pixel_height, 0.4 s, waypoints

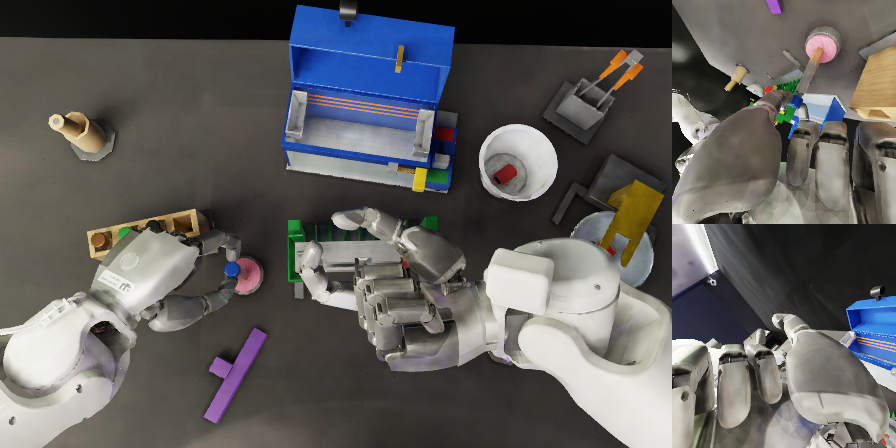R -10 538 79, -71 -40 57, 65 -8 75, 21, tips -51 -72 198, -48 -99 197, -29 -70 100, -9 -76 95, 9 -85 85. L -130 764 71, 58 81 7, 1 -9 100, 16, tips -43 84 191, -41 107 191, -23 78 97, -4 79 91, 17 85 83. Camera 866, -1 99 16, 100 1 0

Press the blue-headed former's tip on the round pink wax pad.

R329236327500500500502t500500500i500500500 L229270118499500501484m500500500r500500500
